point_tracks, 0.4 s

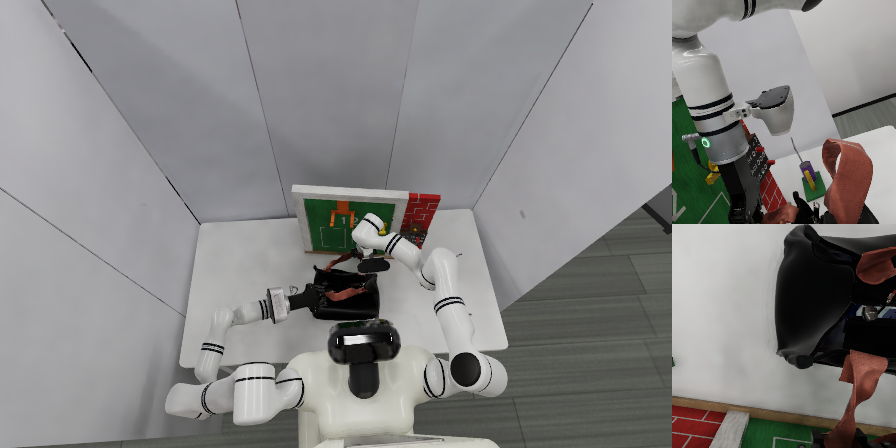R 97 112 1309, 3 31 95, -99 11 -1, 27. L -25 219 1144, 90 -15 41, 19 98 -8, 15. Camera 1371, -2 -49 -87
0: (364.7, 246.8, 1.195)
1: (369.5, 254.7, 1.309)
2: (356.6, 256.1, 1.309)
10: (291.4, 302.8, 1.095)
11: (328.9, 299.4, 1.143)
12: (326.8, 288.5, 1.145)

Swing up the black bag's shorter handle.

0: (364.1, 245.9, 1.188)
1: (369.0, 253.3, 1.302)
2: (357.3, 254.6, 1.303)
10: (291.4, 302.9, 1.095)
11: (328.5, 297.0, 1.143)
12: (327.3, 290.7, 1.144)
